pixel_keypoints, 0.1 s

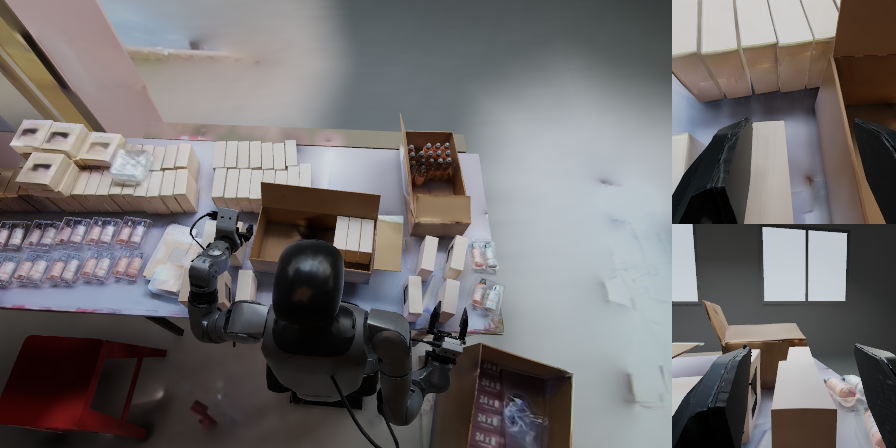R 289 211 948, 24 -97 8, 97 23 -10, 57. L -261 0 1043, 13 -49 86, 99 15 -7, 55. Camera 1058, 1 -46 -89

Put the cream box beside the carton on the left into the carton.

R604697500601620500628631500 L382535502411501503382497500
